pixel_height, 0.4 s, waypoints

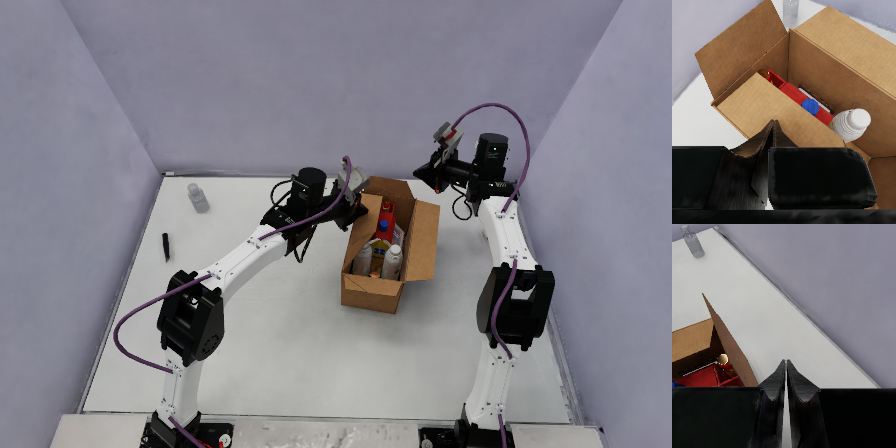R 196 739 661, -75 26 61, 63 0 78, 0. L 62 767 566, 84 30 46, 48 0 -88, 0. Camera 980, -1 83 56, 100 1 0

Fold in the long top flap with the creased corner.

R418172241500500500500 L367218177494499503500
